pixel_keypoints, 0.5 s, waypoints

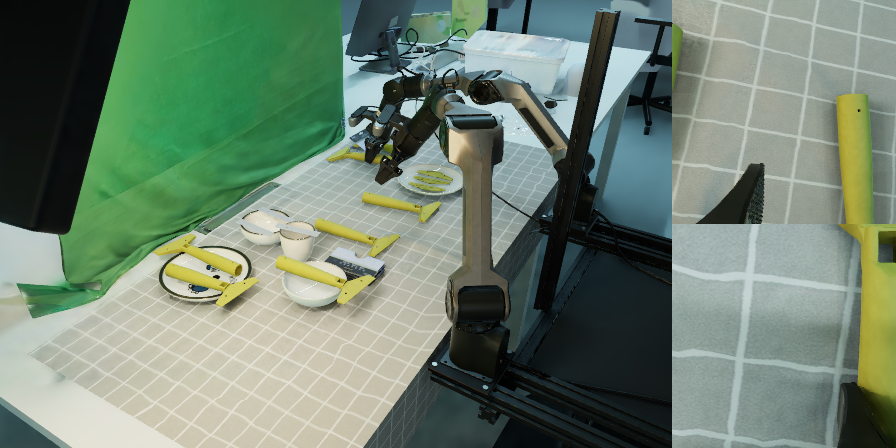R 100 -195 1732, -28 75 60, 41 -48 78, 26. L 123 -136 1413, -44 54 72, 41 -59 69, 99. Camera 746, 0 -86 -52

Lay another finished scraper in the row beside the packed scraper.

R548346500533403503536395498 L592377537570405532556443531
